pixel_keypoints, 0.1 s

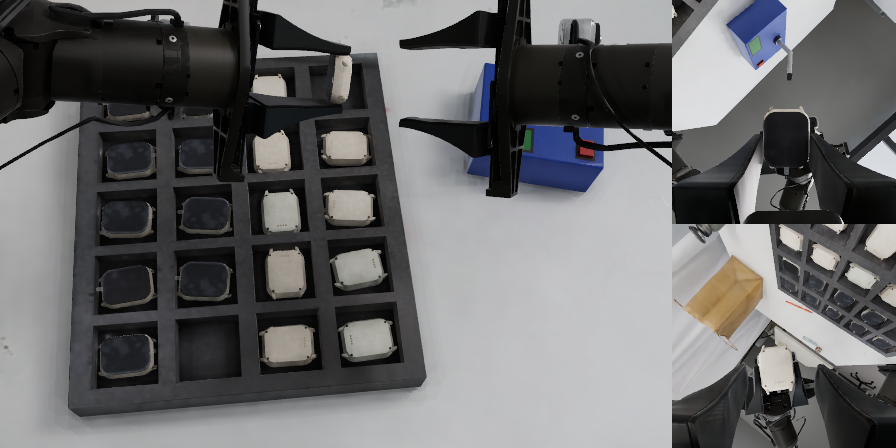R 64 -109 594, -88 -10 47, -1 98 19, 52. L -9 -113 590, 90 -2 44, 13 -94 -31, 37. Camera 724, 5 -41 -91

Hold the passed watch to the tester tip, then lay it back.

R726282500572190492564341496 L357244508513211505510303491
